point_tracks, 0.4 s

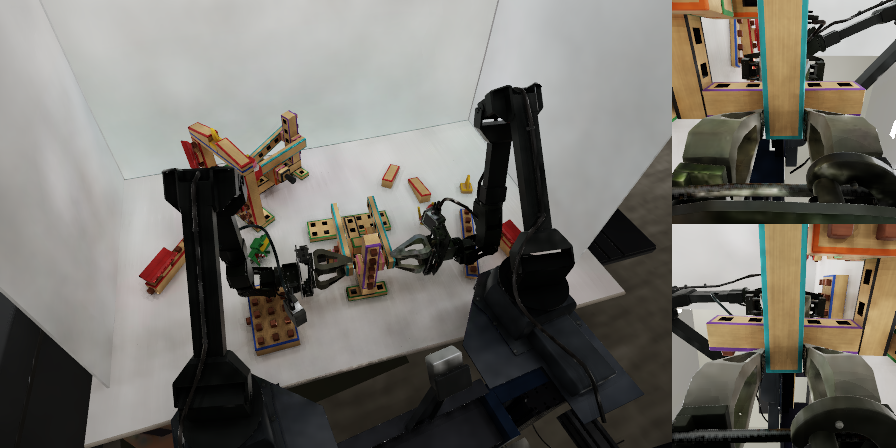R 127 75 853, -98 15 -12, 0 62 78, 31. L 20 91 841, 98 -15 11, -1 -64 -77, 31. Camera 828, -1 -65 -76
0: (446.0, 249.5, 0.868)
1: (395.6, 251.5, 0.834)
2: (392.8, 264.4, 0.873)
10: (290.1, 274.9, 0.827)
11: (345.6, 259.2, 0.821)
12: (345.3, 272.4, 0.860)

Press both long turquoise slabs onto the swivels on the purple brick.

0: (442.6, 251.4, 0.868)
1: (391.5, 257.4, 0.843)
2: (390.3, 262.5, 0.858)
10: (296.7, 275.0, 0.826)
11: (352.5, 264.8, 0.831)
12: (352.1, 269.9, 0.846)
